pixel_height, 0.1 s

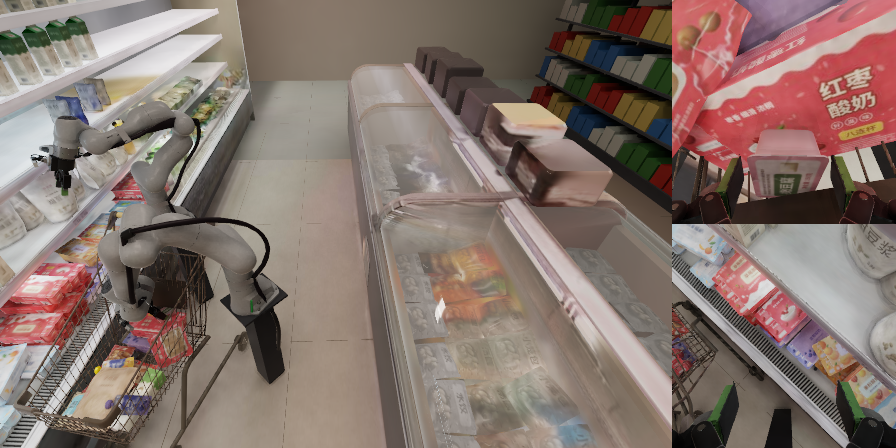R -1265 830 1280, -33 88 -34, -72 -1 69, 87. L -831 1317 957, 19 94 28, -85 2 52, 78. Camera 1426, 0 62 78, 100 0 0

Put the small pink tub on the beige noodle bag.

L161316102498503504499
